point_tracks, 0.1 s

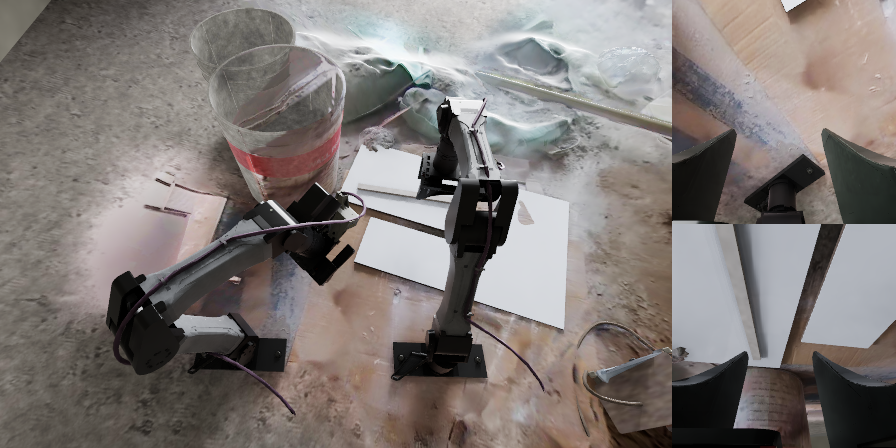R 227 -99 960, 1 54 84, -19 83 -53, 65. L -45 90 830, 31 25 92, 67 62 -40, 86. Camera 896, -1 -53 -85
0: (432.3, 154.2, 0.858)
1: (423.8, 173.9, 0.982)
2: (421.6, 199.2, 0.937)
10: (293.7, 254.3, 0.720)
11: (331.6, 279.8, 0.809)
12: (301.1, 248.4, 0.851)

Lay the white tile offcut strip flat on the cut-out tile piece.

0: (438.4, 158.6, 0.817)
1: (428.2, 178.6, 0.942)
2: (426.5, 206.5, 0.893)
10: (293.7, 254.4, 0.720)
11: (331.7, 279.9, 0.809)
12: (301.0, 248.3, 0.852)
